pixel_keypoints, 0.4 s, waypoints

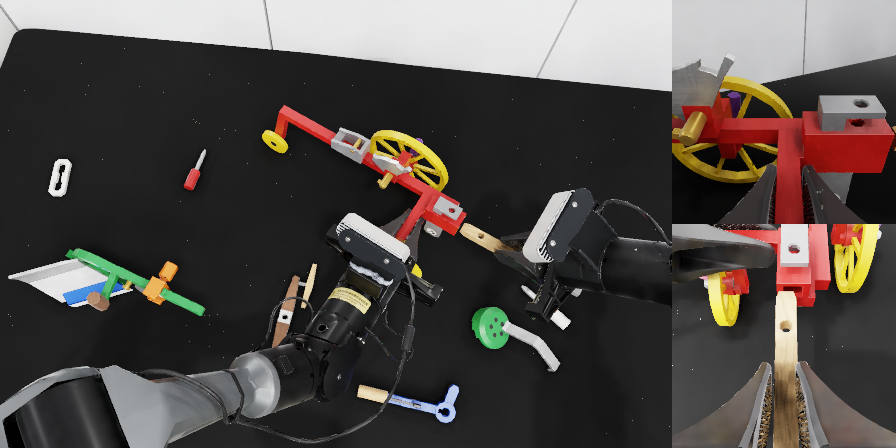R 199 29 715, -60 -9 79, 52 -79 31, 11. L 89 -1 752, 52 -67 54, 84 50 -19, 12. Camera 800, 0 -36 -93

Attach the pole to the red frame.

R772558503670546506677525501 L525607500581505502566493499
